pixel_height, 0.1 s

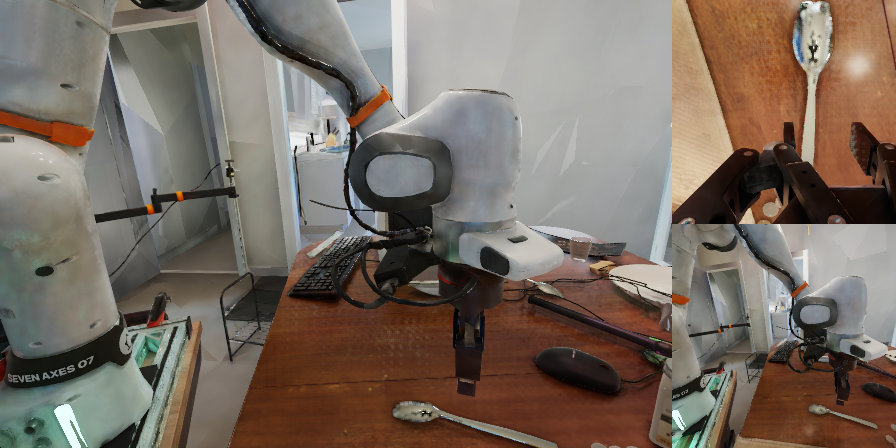R 149 318 360, -1 100 -1, 36 1 93, 46. Camera 407, -2 28 96, 100 7 0

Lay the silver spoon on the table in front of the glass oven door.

R461375086501500500499
